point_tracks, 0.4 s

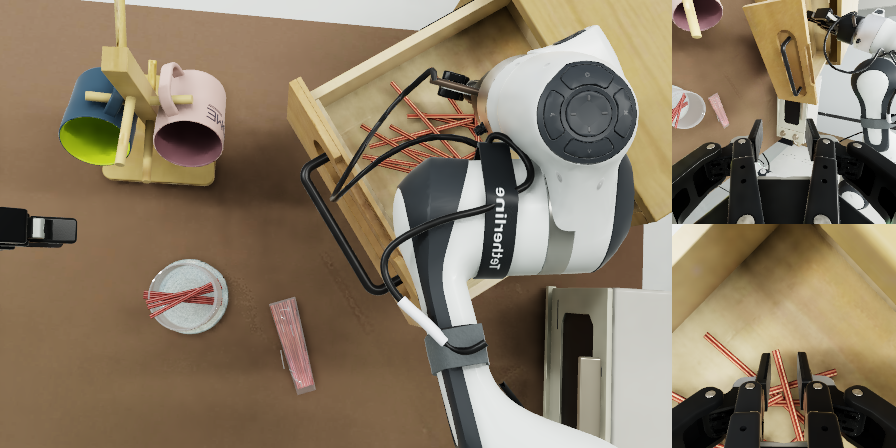R 175 -153 802, 0 -24 97, 97 25 6, 22. L -245 8 595, 82 5 57, 58 -8 -81, 45. Camera 1010, 9 -10 -99
0: (509.9, 101.2, 0.685)
1: (467.2, 90.2, 0.800)
2: (501.3, 99.4, 0.803)
10: (-106.3, 227.3, 0.526)
11: (66.1, 230.8, 0.569)
12: (48.2, 236.0, 0.621)

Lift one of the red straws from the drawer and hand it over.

0: (503.8, 104.2, 0.701)
1: (462.3, 93.0, 0.816)
2: (496.4, 102.2, 0.819)
10: (-106.3, 227.4, 0.526)
11: (66.1, 230.7, 0.568)
12: (48.2, 236.1, 0.621)
